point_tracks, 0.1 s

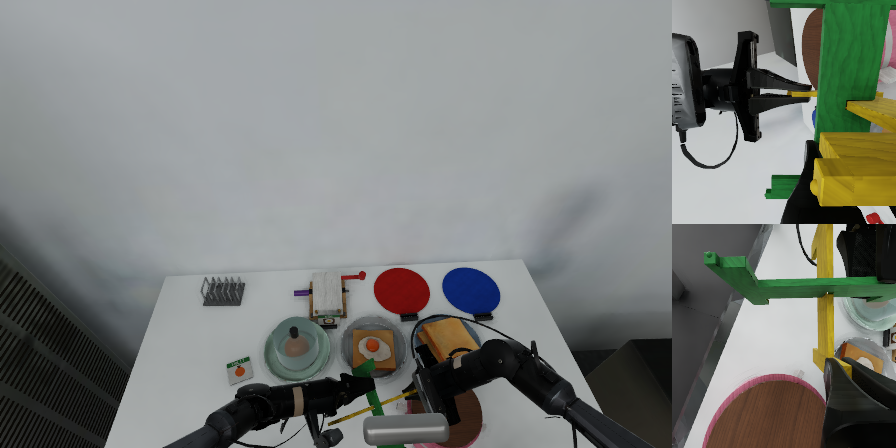R 150 342 725, -60 55 59, -32 -83 45, 6. L 58 332 726, 93 0 37, -31 54 78, 40. Camera 959, -2 -70 -71
0: (457.3, 375.3, 0.654)
1: (412.8, 399.6, 0.719)
2: (407.6, 386.3, 0.731)
10: (307.7, 398.1, 0.682)
11: (359.1, 390.4, 0.749)
12: (370.2, 385.1, 0.702)

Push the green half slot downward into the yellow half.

0: (457.3, 375.3, 0.654)
1: (412.2, 398.1, 0.720)
2: (408.1, 387.8, 0.729)
10: (306.7, 398.8, 0.689)
11: (361.2, 389.2, 0.741)
12: (364.8, 387.5, 0.725)
